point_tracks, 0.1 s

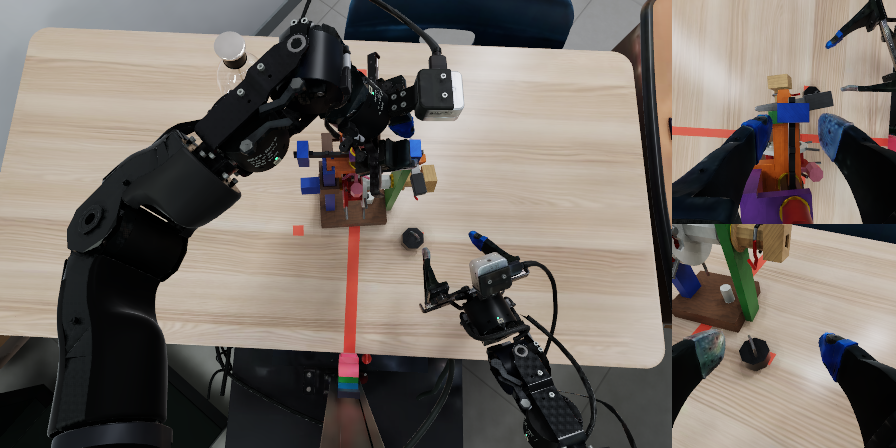R 175 30 665, -31 -78 54, 94 -32 9, 71. L 90 -93 530, 57 21 80, -1 97 -25, 35. Camera 762, 0 -22 -98
0: (488.4, 312.9, 0.601)
1: (422.2, 252.9, 0.661)
2: (476.4, 234.1, 0.669)
10: (357.4, 107.3, 0.435)
11: (409.7, 169.7, 0.523)
12: (408.1, 128.4, 0.537)

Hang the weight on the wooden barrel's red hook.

0: (459.7, 312.2, 0.628)
1: (404.5, 254.9, 0.700)
2: (453.1, 241.9, 0.706)
10: (343.5, 91.7, 0.404)
11: (403.2, 158.8, 0.492)
12: (401.1, 114.3, 0.505)
